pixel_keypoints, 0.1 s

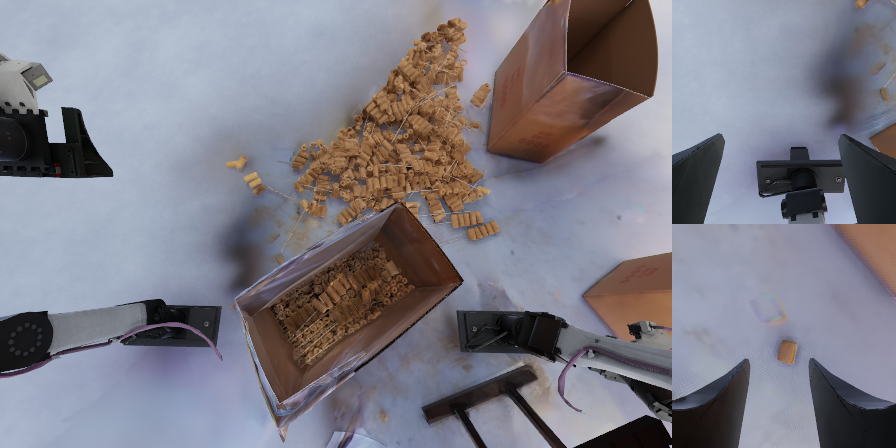R 678 331 703, 22 -30 93, 97 19 -16, 45. L -445 -98 468, 3 -18 98, 100 4 -2, 87. Camera 830, -1 -28 -96

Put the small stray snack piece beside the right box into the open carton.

R795751519743685515772696517 L159413500278418500216415500
